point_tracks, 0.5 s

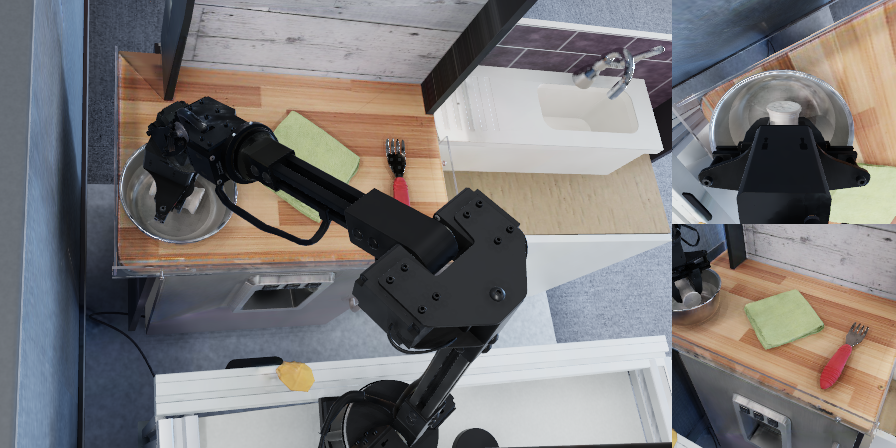R -167 -36 693, -32 31 90, 32 -86 41, 24. Camera 700, 30 -32 -90
0: (191.6, 142.6, 0.585)
1: (169.0, 207.6, 0.684)
2: (186.7, 172.6, 0.702)

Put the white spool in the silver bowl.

0: (190.0, 149.4, 0.595)
1: (165.6, 219.5, 0.690)
2: (188.9, 173.2, 0.715)
